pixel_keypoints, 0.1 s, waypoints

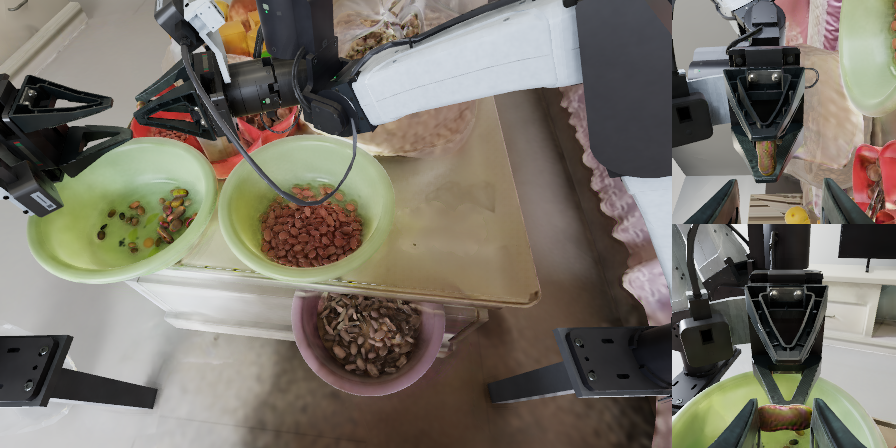R -208 -130 368, -96 24 -12, -27 -81 52, 26. L -255 -116 369, 97 -20 14, -1 54 84, 41. Camera 437, 1 -53 -85

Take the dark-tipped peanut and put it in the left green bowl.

R417309516311354517313319511 L170369507302375511270305501
